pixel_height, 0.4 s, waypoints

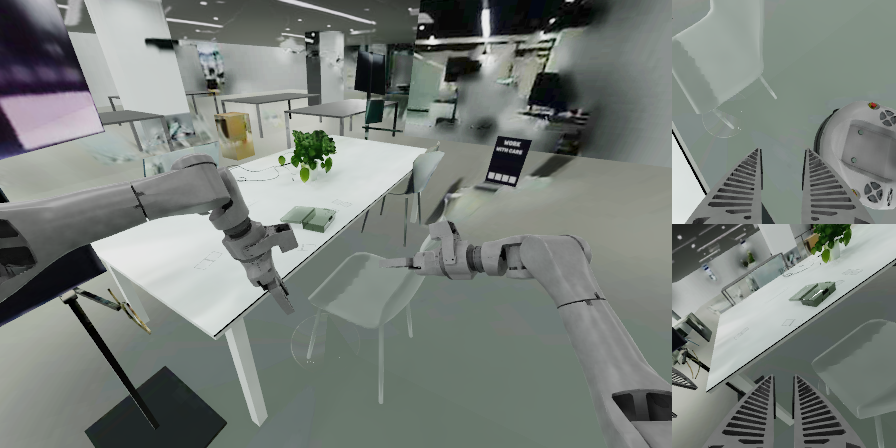R 144 487 613, -67 50 55, 74 45 50, 23. L -127 516 501, 29 95 10, 35 -1 -94, 55. Base. Camera 670, 0 50 87, 100 0 0

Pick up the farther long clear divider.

R387264183500500500501 L286301154499500500501 B520502501
